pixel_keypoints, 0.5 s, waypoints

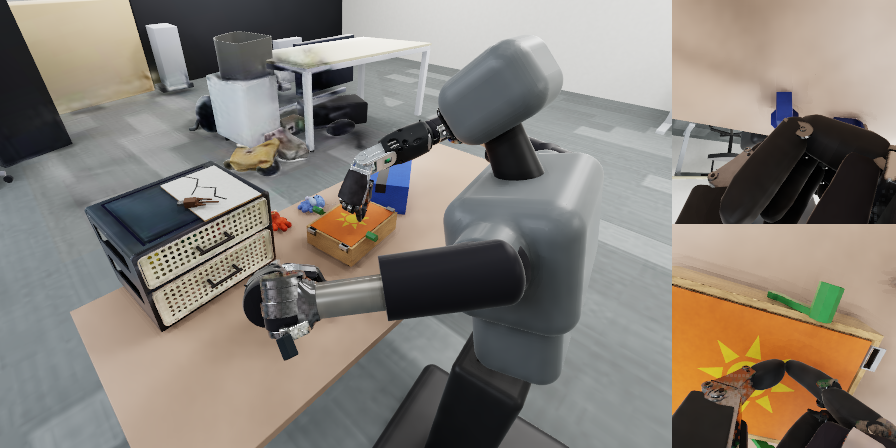R 68 -11 990, 0 80 59, -40 54 -74, 0, tips 24 39 154, 9 47 146, -2 34 79, -16 33 80, -26 24 71. L -10 180 831, 67 65 34, 17 -59 79, 0, tips -24 39 155, -10 47 144, 2 34 81, 17 33 81, 27 23 72. Camera 679, 0 -81 -59

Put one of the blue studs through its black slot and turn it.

R526438500524492497523496503t500500500i500500500 L460582521498612537493640502t501483506i500513504m500500500
